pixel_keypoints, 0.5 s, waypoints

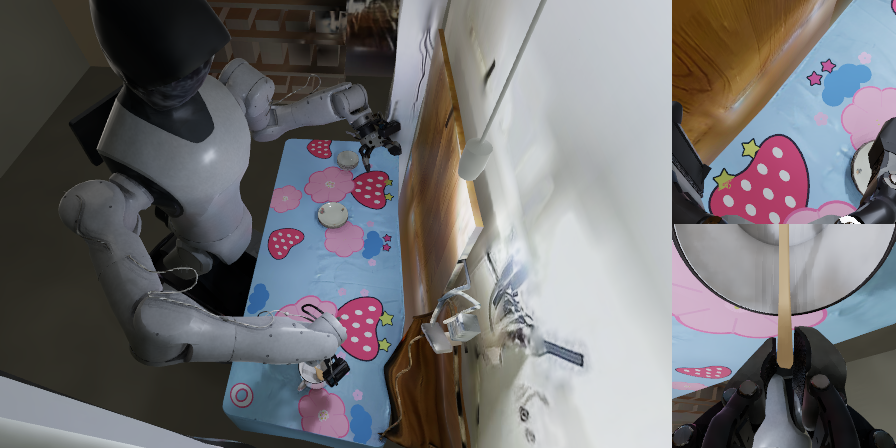R -96 342 1003, -24 37 90, -72 55 -42, 11. L 165 -199 1214, 49 87 9, -80 49 -34, 121. Camera 1117, 1 -58 -82

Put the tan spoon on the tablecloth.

R468664472464667472458674477
